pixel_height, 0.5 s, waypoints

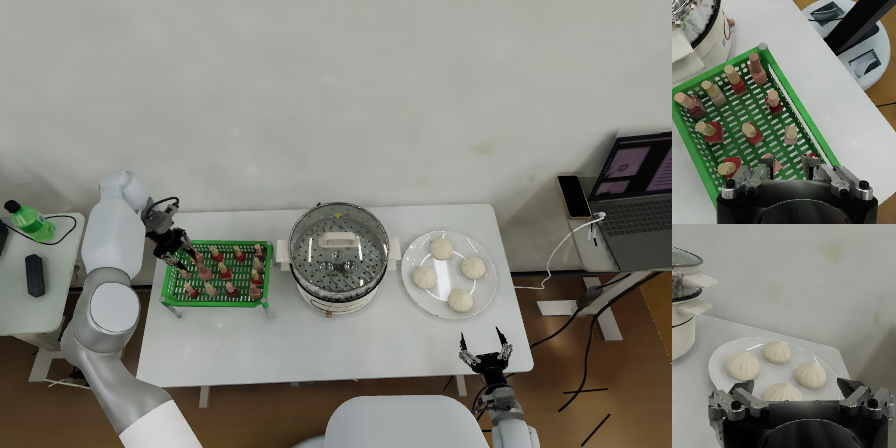R 409 1174 326, -1 32 95, 96 -25 10, 90. L -385 1088 481, 26 95 -15, -52 1 -85, 34. Camera 1348, 1 87 49, 100 -1 0

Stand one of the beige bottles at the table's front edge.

L208288159500498501509
